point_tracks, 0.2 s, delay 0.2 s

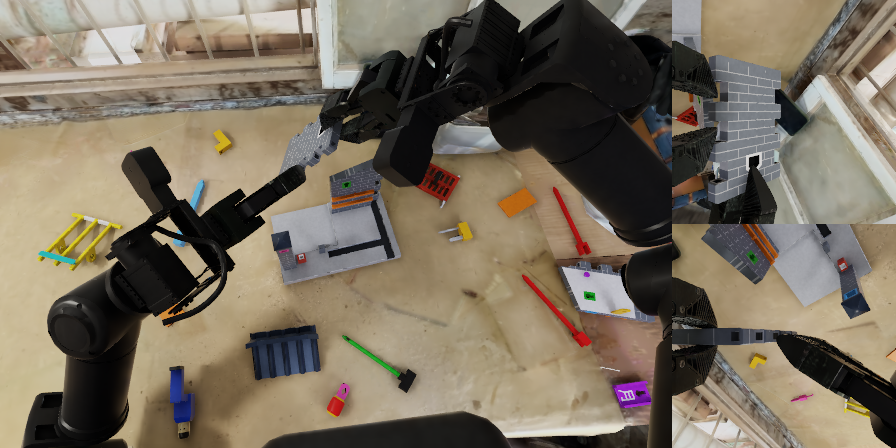R -5 -145 562, -56 7 82, -76 -44 -48, 14. L -64 -74 584, 54 -51 67, 62 -29 -73, 29. Camera 718, 0 -40 -91
0: (386.3, 100.4, 0.463)
1: (341.0, 133.8, 0.570)
2: (323.7, 120.9, 0.554)
10: (240.3, 214.6, 0.504)
11: (303.9, 170.2, 0.566)
12: (286.6, 182.3, 0.602)

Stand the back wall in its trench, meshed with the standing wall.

0: (386.1, 100.5, 0.463)
1: (337.5, 131.3, 0.567)
2: (327.3, 123.8, 0.557)
10: (235.5, 217.8, 0.499)
11: (300.4, 172.5, 0.561)
12: (282.8, 184.8, 0.597)
